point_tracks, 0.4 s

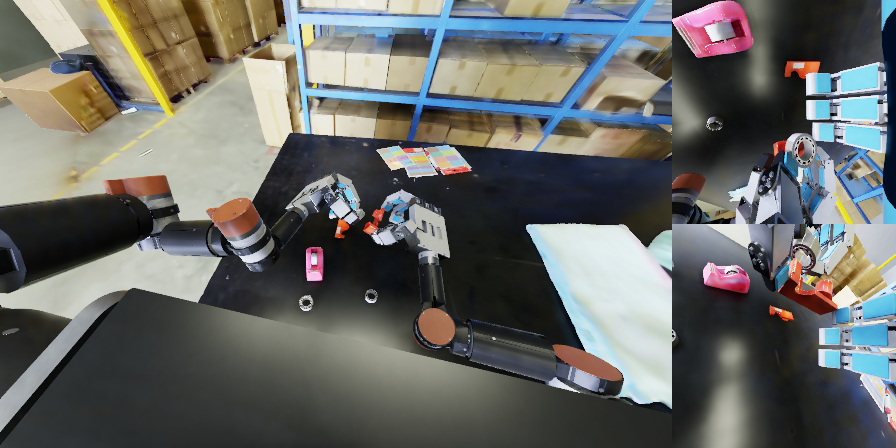R 136 10 632, -50 30 81, -61 54 -58, 67, tips -99 -51 144, -129 -154 145, -84 -144 139, -56 -159 135. L 49 -26 627, 59 67 45, -5 -52 85, 27, tips -100 64 136, -99 115 135, -64 116 124, -36 126 115. Base. Head 12 52. Camera 650, -1 -62 -78
0: (416.0, 213.3, 0.535)
1: (389.9, 219.3, 0.657)
2: (375.3, 236.0, 0.607)
3: (-0.099, -0.051, 0.144)
4: (-0.129, -0.154, 0.145)
5: (-0.084, -0.144, 0.139)
6: (-0.056, -0.159, 0.135)
10: (327.8, 183.4, 0.573)
11: (352.1, 211.1, 0.647)
12: (354.1, 219.1, 0.607)
13: (-0.100, 0.064, 0.136)
14: (-0.099, 0.115, 0.135)
15: (-0.064, 0.116, 0.124)
16: (-0.036, 0.126, 0.115)
base: (0.000, 0.000, 0.000)
head: (0.201, 0.901)

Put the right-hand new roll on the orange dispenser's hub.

0: (415.0, 213.9, 0.535)
1: (389.0, 220.0, 0.657)
2: (374.7, 236.4, 0.608)
3: (-0.099, -0.050, 0.144)
4: (-0.129, -0.153, 0.145)
5: (-0.083, -0.144, 0.139)
10: (334.9, 178.3, 0.593)
11: (360.9, 204.7, 0.660)
12: (364.3, 210.5, 0.619)
13: (-0.100, 0.065, 0.136)
base: (0.000, 0.000, 0.001)
head: (0.199, 0.899)
